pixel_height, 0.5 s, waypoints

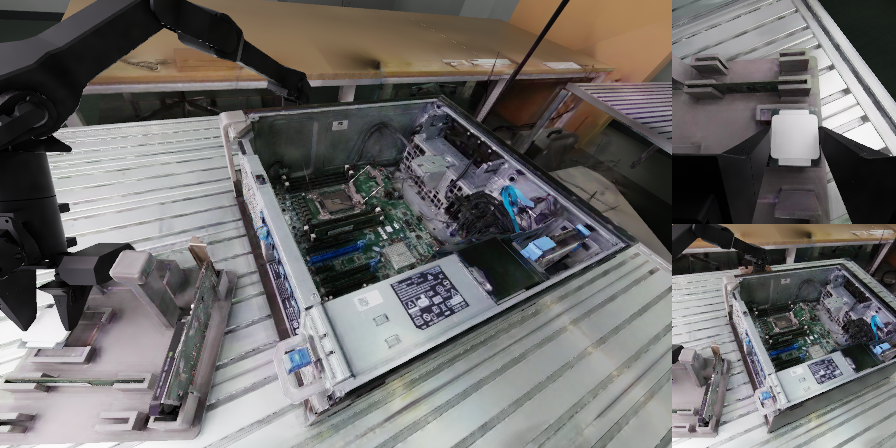R -286 354 117, 8 81 -58, -100 8 -2, 41. Camera 398, 11 75 65, 99 -14 0

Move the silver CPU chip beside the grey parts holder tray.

R044287076502506499495
